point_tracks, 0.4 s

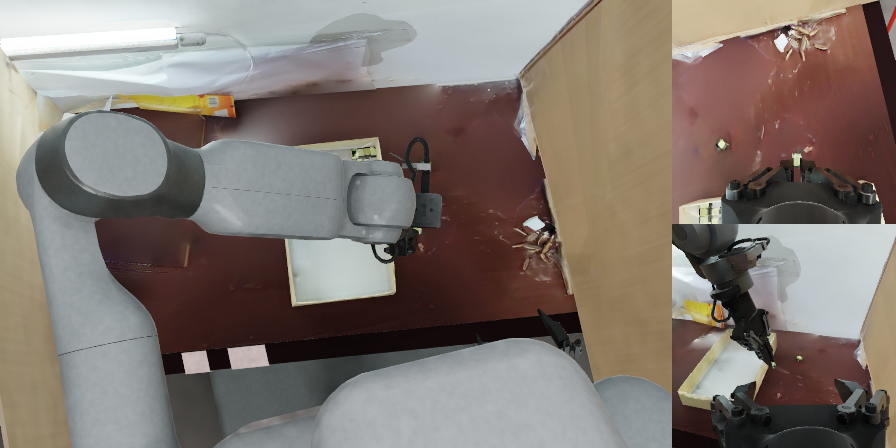R 228 133 1111, -32 -70 63, 93 -35 8, 89. L 119 9 1265, 29 11 95, -4 99 -10, 9. Camera 1340, 0 -17 -99
0: (553.3, 401.0, 1.035)
1: (470.9, 340.1, 1.107)
2: (546.8, 310.0, 1.116)
10: (397.7, 221.4, 1.151)
11: (415.0, 239.6, 1.264)
12: (415.5, 220.5, 1.267)

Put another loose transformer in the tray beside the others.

0: (553.3, 400.9, 1.035)
1: (470.9, 340.0, 1.107)
2: (546.8, 309.9, 1.116)
10: (371.8, 191.5, 1.156)
11: (386.9, 212.9, 1.270)
12: (392.1, 197.9, 1.271)
